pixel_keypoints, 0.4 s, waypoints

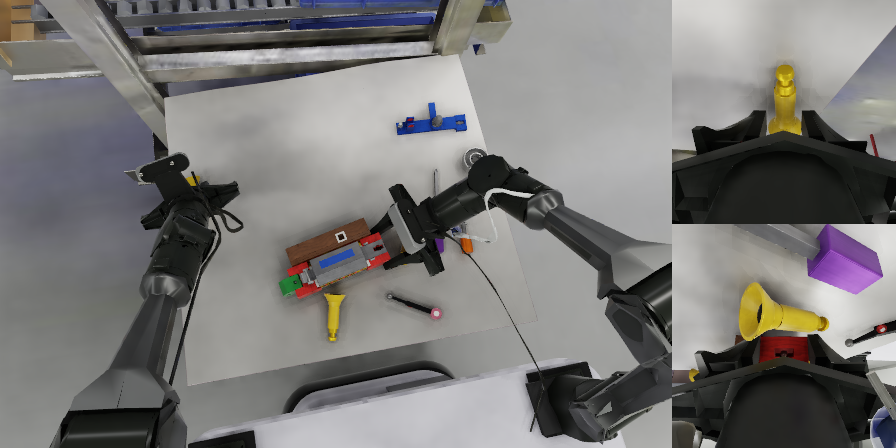R 84 40 747, -66 46 59, 38 89 -26, 50. L -251 -55 762, -24 -36 90, -92 37 -10, 32. Camera 750, 1 -27 -96

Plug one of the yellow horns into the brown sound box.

R603486500545524493551546507 L356488514347462512372449512
